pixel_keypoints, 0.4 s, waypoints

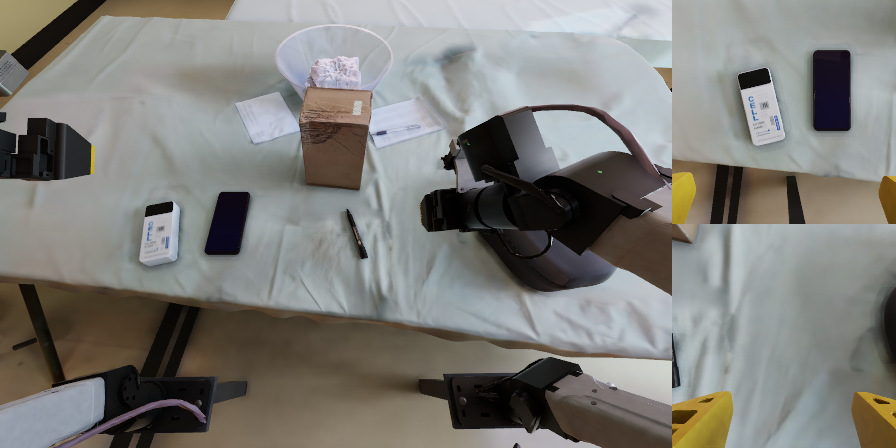R 202 -23 474, -2 -1 100, 99 -10 2, 59. L -359 -76 329, 2 4 100, 100 0 -2, 93. Camera 566, 0 -48 -87

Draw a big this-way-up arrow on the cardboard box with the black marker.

R655469483589479486636471489 L095348501258408499167409502
